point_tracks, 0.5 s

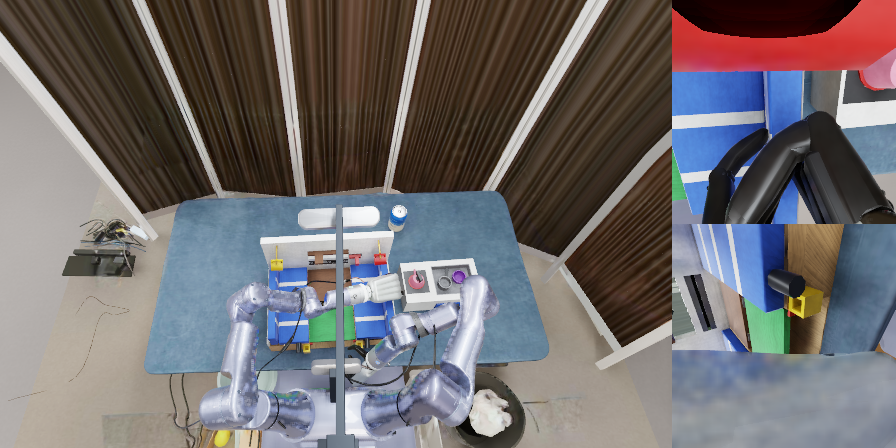R 44 410 1246, -34 -37 87, 4 92 40, 27, tips -18 94 121, -33 117 144, -31 77 88, -46 80 76, -61 81 63. L 172 233 1313, 17 49 85, 98 -14 -11, 25, tips 18 93 114, 41 117 138, 32 81 73, 48 82 65, 64 82 55. Camera 1389, 0 -51 -86
0: (364.7, 378.9, 1.142)
1: (349.5, 346.4, 1.237)
2: (349.8, 358.0, 1.256)
3: (-0.018, 0.094, 0.121)
4: (-0.033, 0.117, 0.144)
5: (-0.031, 0.077, 0.088)
6: (-0.046, 0.080, 0.076)
7: (-0.061, 0.081, 0.063)
10: (384.9, 280.2, 1.210)
11: (393.9, 292.5, 1.310)
12: (380.4, 294.2, 1.315)
13: (0.018, 0.093, 0.114)
14: (0.041, 0.117, 0.138)
15: (0.032, 0.081, 0.073)
16: (0.048, 0.082, 0.065)
17: (0.064, 0.082, 0.055)

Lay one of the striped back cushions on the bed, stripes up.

0: (364.6, 379.0, 1.142)
1: (349.4, 345.5, 1.235)
2: (349.8, 358.9, 1.257)
10: (386.0, 276.4, 1.184)
11: (391.4, 289.7, 1.286)
12: (385.4, 290.4, 1.288)
14: (0.041, 0.116, 0.138)
